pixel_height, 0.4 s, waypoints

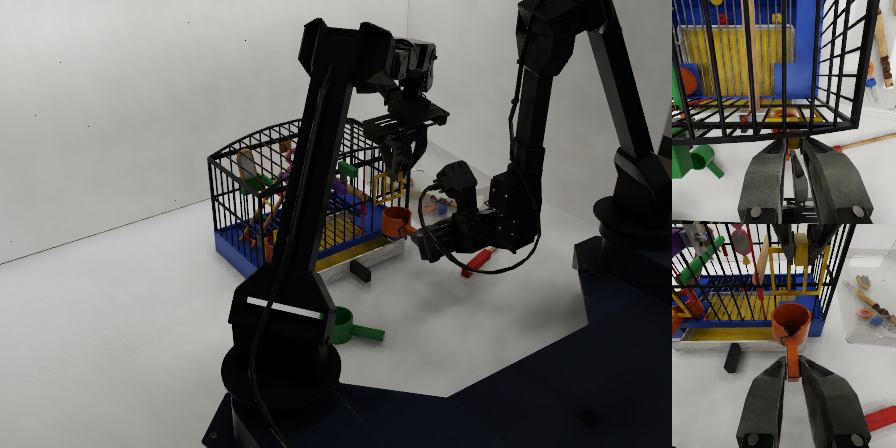R 140 593 990, -53 44 73, 81 1 59, 11. L 105 504 1052, -8 99 11, 81 0 59, 12. Camera 668, 0 50 87, 100 0 0

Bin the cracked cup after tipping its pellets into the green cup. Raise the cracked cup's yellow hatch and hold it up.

R406254101456502517489 L399172163500500500488
